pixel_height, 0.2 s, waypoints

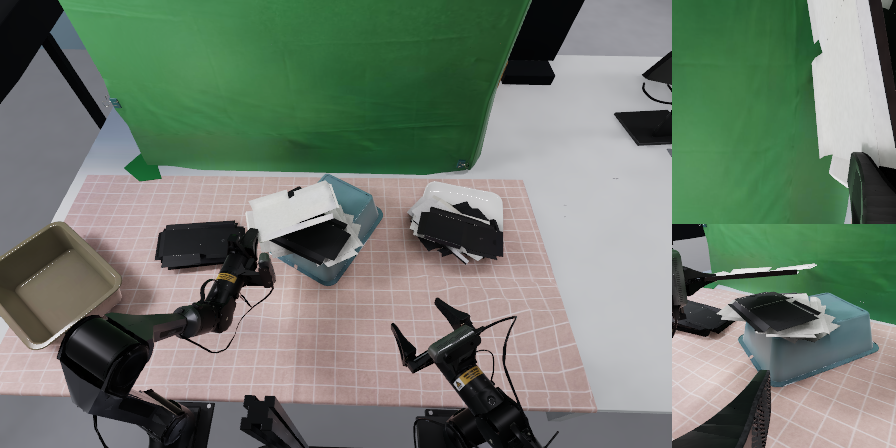R 162 721 270, -48 16 86, 87 0 49, 100. L -192 763 488, 23 11 97, 6 99 -13, 1. Camera 941, 0 83 56, 100 0 0

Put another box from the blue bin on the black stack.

R419318221500500499500 L244233168487473420499
